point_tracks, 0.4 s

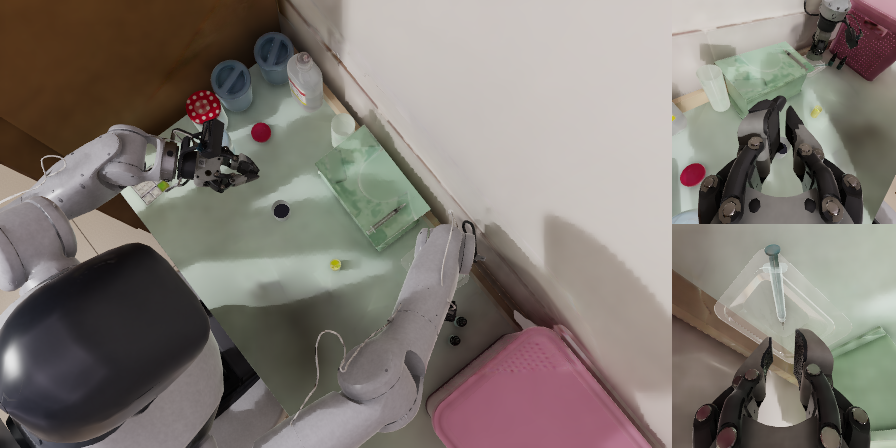R 221 94 1402, 9 19 98, -98 -13 11, 21. L -163 -97 1247, 96 12 23, -4 94 -34, 0. Camera 1471, 0 -16 -99
0: (439.5, 258.7, 1.284)
1: (444.7, 267.4, 1.400)
2: (426.3, 264.9, 1.404)
10: (191.8, 166.0, 1.219)
11: (253.2, 179.4, 1.244)
12: (254.0, 170.2, 1.251)

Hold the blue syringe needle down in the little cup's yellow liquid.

0: (441.2, 260.3, 1.295)
1: (446.4, 268.5, 1.410)
2: (428.2, 266.8, 1.415)
